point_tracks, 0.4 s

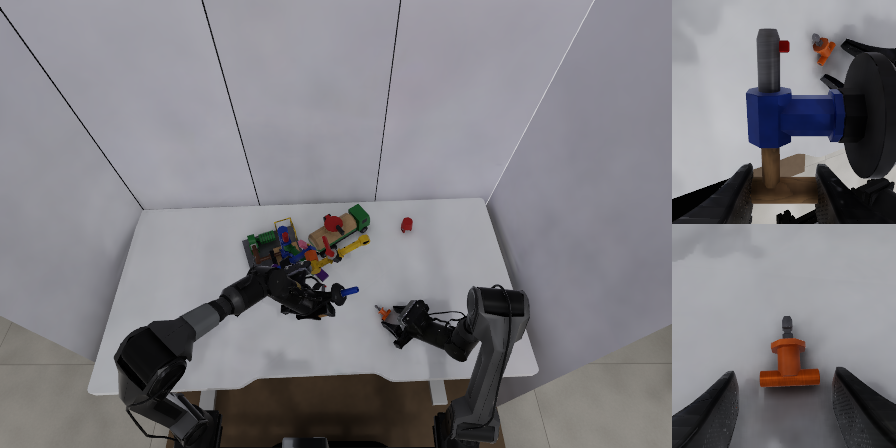R 158 264 1083, -66 -12 74, 62 -64 46, 51. L -29 217 940, 53 48 70, 85 -30 -44, 34. Camera 1071, -1 -56 -83
0: (427.5, 331.1, 0.995)
1: (384.8, 326.8, 1.067)
2: (398.8, 307.9, 1.099)
10: (294.6, 295.6, 0.856)
11: (333.6, 310.3, 0.928)
12: (315.4, 314.7, 0.952)

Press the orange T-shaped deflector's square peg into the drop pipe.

0: (423.5, 329.1, 1.005)
1: (381.5, 324.6, 1.078)
2: (395.6, 306.0, 1.110)
10: (294.6, 295.6, 0.856)
11: (327.8, 311.7, 0.936)
12: (321.0, 313.3, 0.944)
